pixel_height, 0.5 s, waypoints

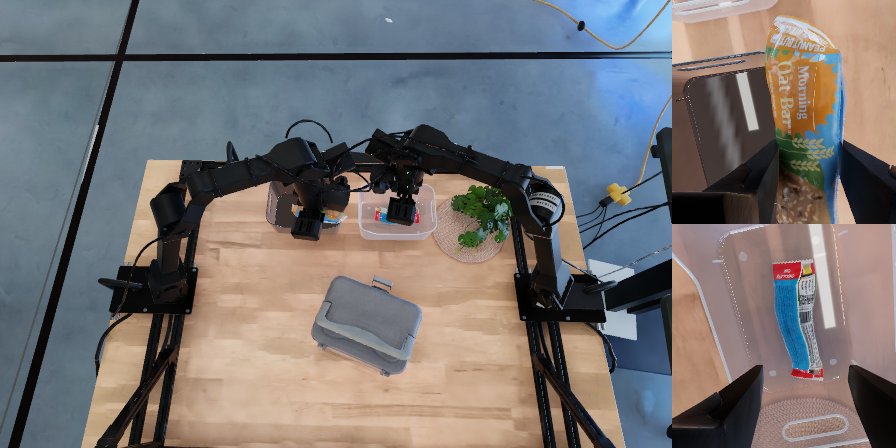R 153 933 464, -2 100 3, 21 -3 98, 43. L -51 917 414, 13 99 -5, -19 -3 -98, 29. Camera 1066, -1 92 39, 100 1 0

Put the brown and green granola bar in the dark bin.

R395222158503481515475 L312207125501501503494
